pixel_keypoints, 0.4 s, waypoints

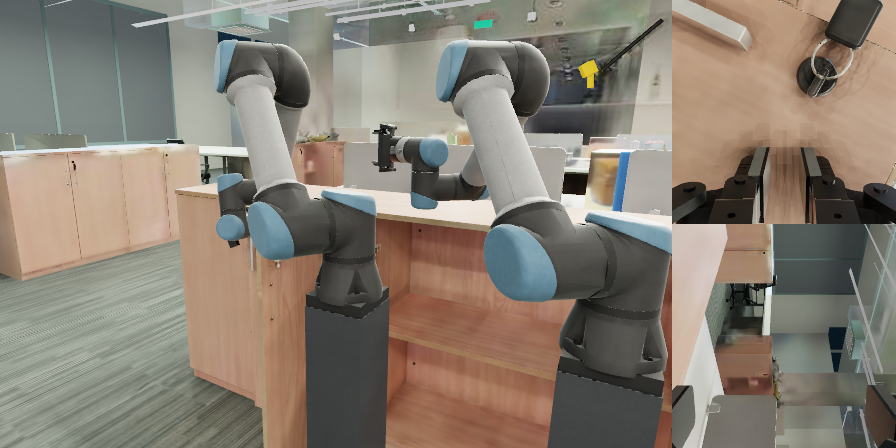R 126 -244 1410, -48 -19 86, 0 -98 -22, 85. L -256 0 1543, 17 -4 98, -37 -93 3, 17. Camera 678, 0 -97 -22

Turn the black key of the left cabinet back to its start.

R561389500539413501539359499 L420507536435490527435504533
